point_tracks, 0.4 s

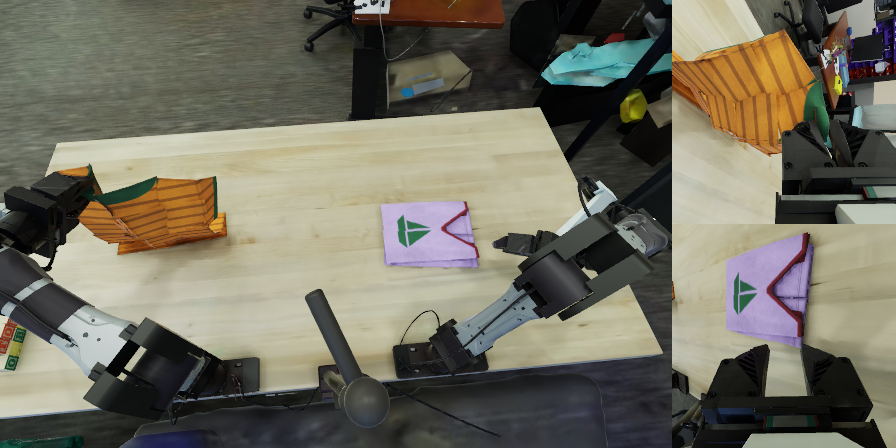R 381 54 835, -59 -7 81, 78 24 58, 39. L -436 -59 623, 10 -56 82, 40 -73 -55, 11. Camera 851, -1 -48 -87
0: (558.7, 255.0, 0.738)
1: (495.5, 245.1, 0.818)
2: (508.6, 250.3, 0.852)
10: (25.3, 230.0, 0.524)
11: (81.4, 182.2, 0.614)
12: (81.1, 196.6, 0.631)

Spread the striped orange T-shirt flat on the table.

0: (558.7, 254.9, 0.738)
1: (495.4, 245.0, 0.818)
2: (508.6, 250.3, 0.852)
10: (27.2, 231.5, 0.508)
11: (86.4, 183.3, 0.598)
12: (85.6, 192.1, 0.609)
